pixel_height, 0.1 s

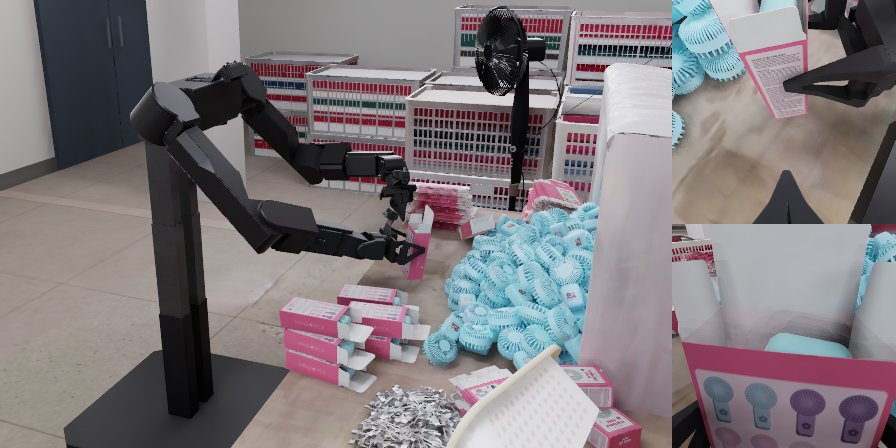R 219 731 1838, 93 12 35, 35 4 -94, 78. L 197 695 1962, 15 72 -68, -98 1 -21, 0. Camera 866, 0 34 94, 100 0 0

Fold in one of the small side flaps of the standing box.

R417247127499500494498 L403217171500499500500
